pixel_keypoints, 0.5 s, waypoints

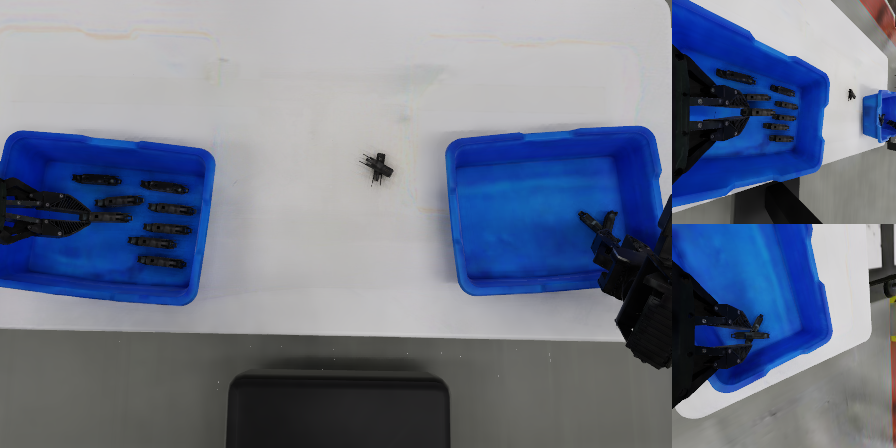R 422 27 797, 27 -31 91, 94 29 -17, 25. L -391 -10 804, 63 10 77, 3 99 -15, 13. Camera 851, 0 -14 -99

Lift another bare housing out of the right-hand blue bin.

R792573519760524517787535518 L162478518248502517249483514
